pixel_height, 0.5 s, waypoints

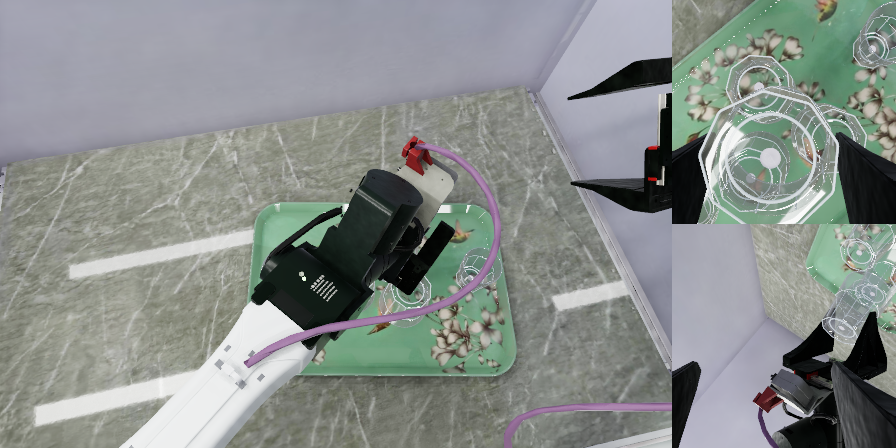R 270 372 273, -36 78 52, 14 59 -79, 86. L 87 548 232, 49 63 61, 78 0 -63, 72. Camera 743, 1 91 42, 100 -1 0

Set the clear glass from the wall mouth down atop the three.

R588139371500500500501 L394243189498500501460
